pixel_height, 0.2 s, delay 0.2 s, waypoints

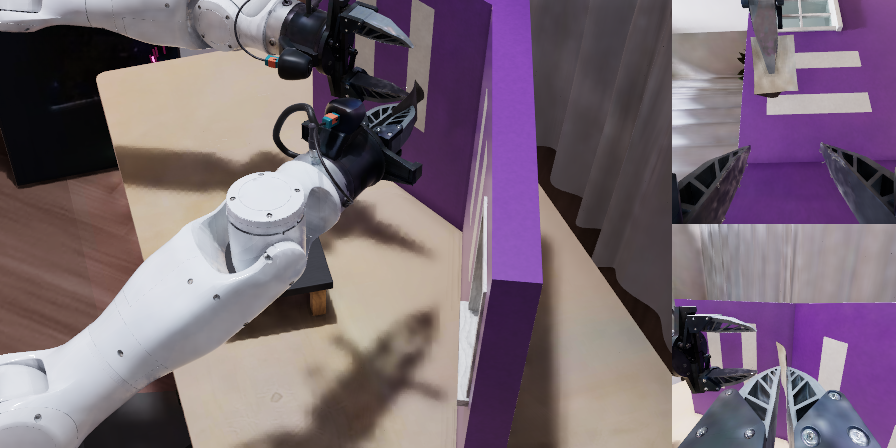R 80 727 915, 55 4 83, 83 -4 -55, 5. L 85 740 1028, 84 -1 -54, 1 100 -1, 69. Camera 1033, 0 70 71, 100 -1 0

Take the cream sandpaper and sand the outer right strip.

R411128315496504501495 L408063292500488500501
